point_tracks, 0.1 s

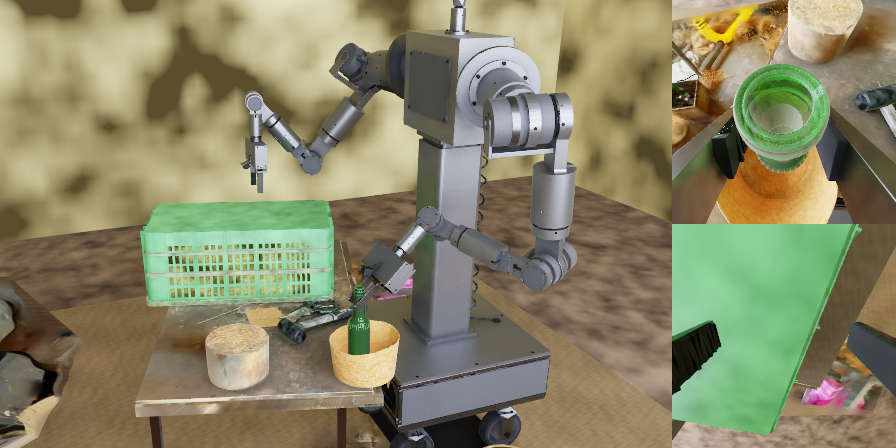R -288 -140 2409, -2 94 34, -34 -33 88, 96. L 55 207 1776, -65 76 0, -37 -32 87, 35. Camera 1013, 0 -94 -34
0: (256.1, 153.3, 2.368)
1: (260.7, 190.0, 2.358)
2: (253.3, 181.2, 2.460)
10: (385.6, 267.4, 1.776)
11: (352.3, 297.1, 1.800)
12: (360.6, 305.7, 1.752)

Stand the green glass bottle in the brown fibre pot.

10: (385.7, 268.2, 1.776)
11: (355.0, 300.7, 1.784)
12: (358.0, 303.8, 1.767)
